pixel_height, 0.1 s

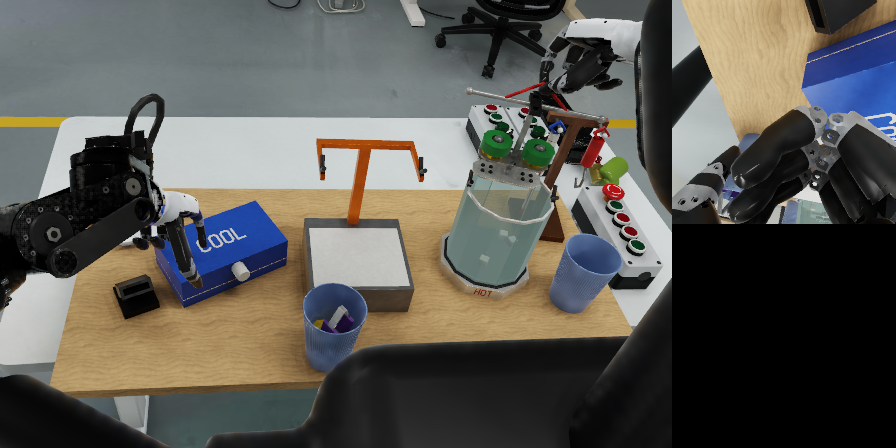R 289 382 649, -74 67 11, 9 -6 99, 0, tips -46 135 175, -52 163 194, -54 128 145, -73 134 134, -93 140 125. L -116 615 535, 52 85 -12, -8 19 98, 75, tips 33 92 188, 34 196 197, 41 122 149, 63 127 142, 84 130 134. Camera 742, 7 70 71, 99 -10 0

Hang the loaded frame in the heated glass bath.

R547090350500508500500i500500500 L200262127500500500505t500501500i500499500m500500500
